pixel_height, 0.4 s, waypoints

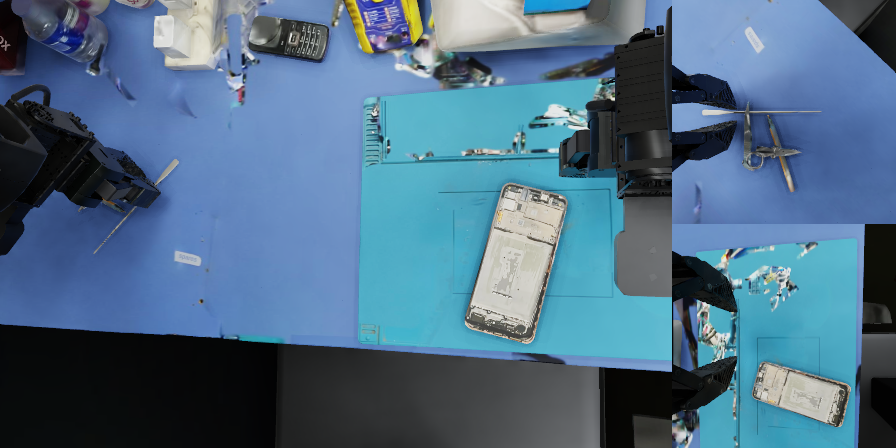R 73 760 124, 0 100 0, -100 0 2, 60. L -501 833 145, 0 100 1, -70 -1 71, 16. Camera 848, -28 96 10, 96 28 0

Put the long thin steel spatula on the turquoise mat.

R623167088500501500499 L149185014500502499484
